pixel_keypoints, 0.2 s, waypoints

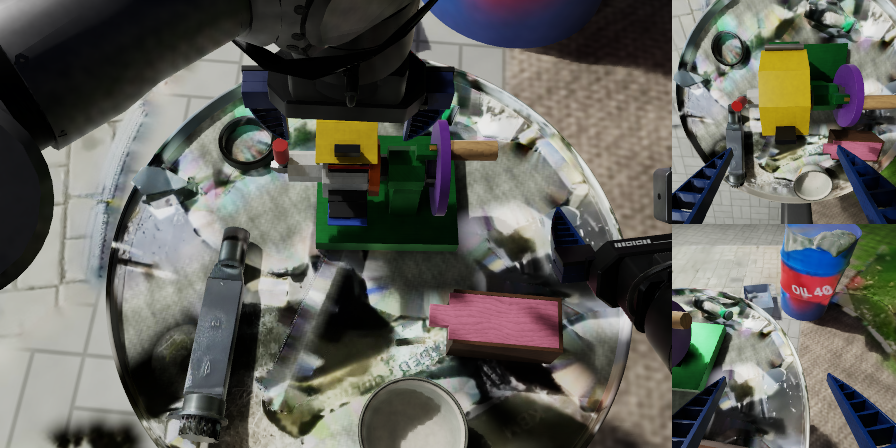R 272 -8 729, -7 -50 86, 99 -10 3, 102. L 9 -80 661, 0 34 94, 100 1 0, 102. Camera 797, 0 -41 -91

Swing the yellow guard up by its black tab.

R837598501715505499835480502 L513258505557369504466367504
